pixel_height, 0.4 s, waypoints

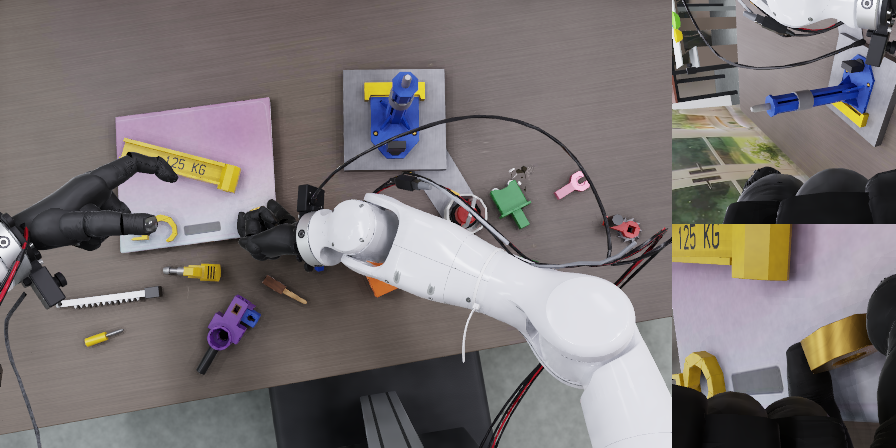R -134 1125 110, -18 87 46, 93 -1 38, 32, tips 8 -120 197, 11 -167 193, -3 -123 118, 10 -123 107, 23 -120 99. L -203 780 71, 99 6 -12, 4 74 68, 74, tips -50 97 200, -42 187 201, -27 122 116, -12 121 111, 6 120 104. Camera 1167, 0 100 8, 100 0 0

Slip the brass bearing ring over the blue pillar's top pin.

R256211041500500500468t503497499i502503498l500500500 L157216387500500500501t500500500i500500500
